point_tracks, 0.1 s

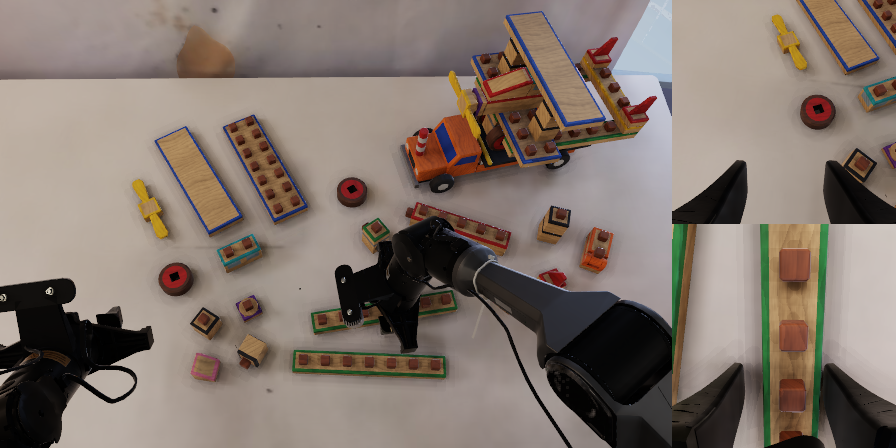R 74 136 871, -14 50 85, -17 -86 48, 45. L -289 116 684, -8 -24 97, 99 -11 6, 44. Camera 845, 0 -48 -88
0: (403.2, 280.4, 0.768)
1: (389.0, 333.6, 0.855)
2: (379.8, 293.5, 0.887)
10: (55.4, 369.5, 0.568)
11: (122.0, 317.2, 0.686)
12: (67.4, 323.8, 0.682)

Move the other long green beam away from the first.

0: (406.1, 290.3, 0.707)
1: (386.1, 345.9, 0.794)
2: (380.9, 300.9, 0.826)
10: (55.6, 369.6, 0.568)
11: (122.5, 317.3, 0.686)
12: (67.3, 324.0, 0.682)
